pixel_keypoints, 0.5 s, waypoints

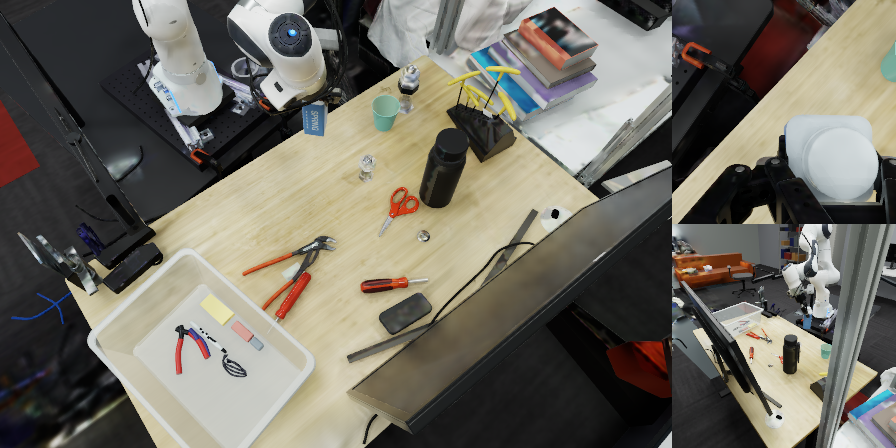R -49 -293 1061, 7 2 100, 99 14 -7, 52. Camera 1029, 0 -46 -89

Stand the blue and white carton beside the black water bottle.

R542312493548338489558350484
